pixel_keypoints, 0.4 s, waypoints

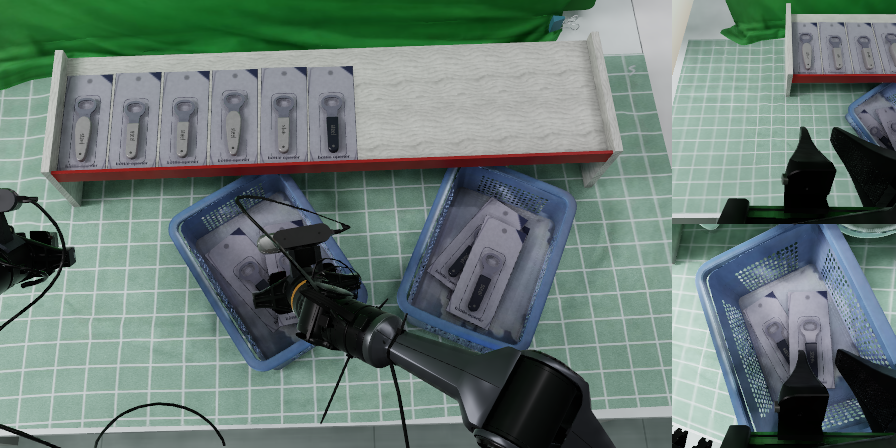R -54 83 999, -20 -7 98, 97 -17 18, 41. L -380 22 874, 0 -23 97, 100 -2 0, 33. Camera 1024, 0 -35 -94

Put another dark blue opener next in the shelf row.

R473614515443597514479587513 L157566501225525501179527501
